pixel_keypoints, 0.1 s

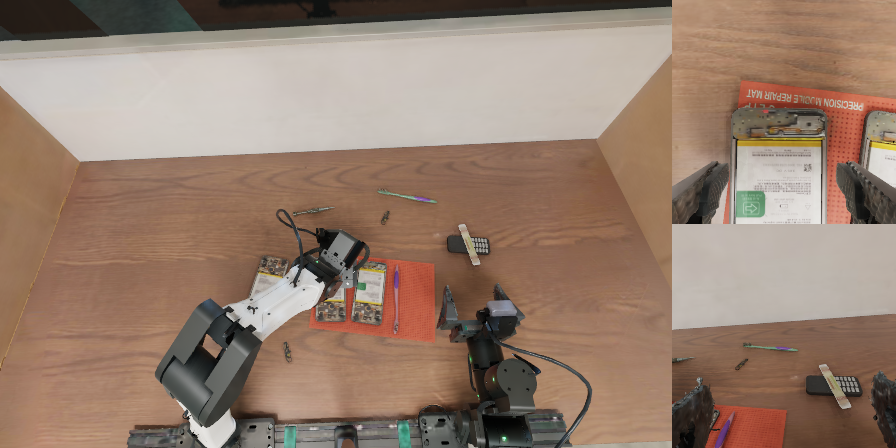R 267 133 694, -2 -86 52, 100 -1 1, 92. L -10 112 876, 5 2 100, 100 -1 -5, 62. Camera 873, -2 -48 -88

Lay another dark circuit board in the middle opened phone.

R650697500607602500664601500 L478599472505592471469578479
